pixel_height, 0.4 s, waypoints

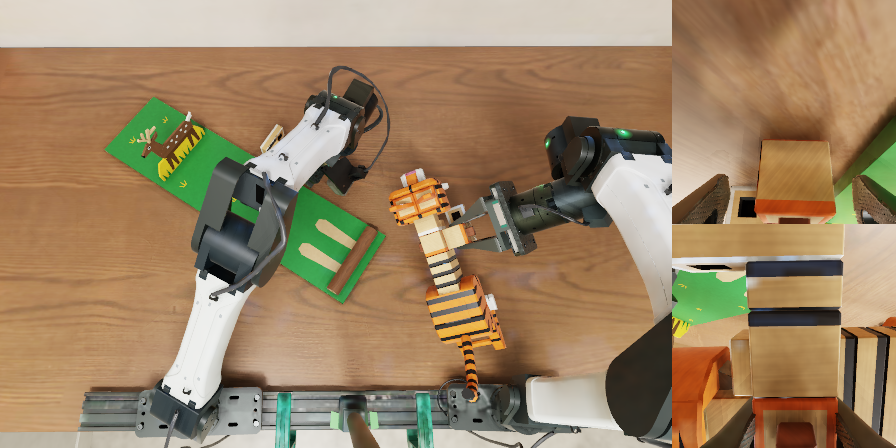R 189 598 189, -72 69 -9, 30 19 -93, 31. L -68 756 396, -42 87 25, -49 1 -87, 60. Camera 784, 0 95 33, 100 0 0

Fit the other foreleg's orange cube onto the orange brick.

R461235186500500500469 L299162022499500501499
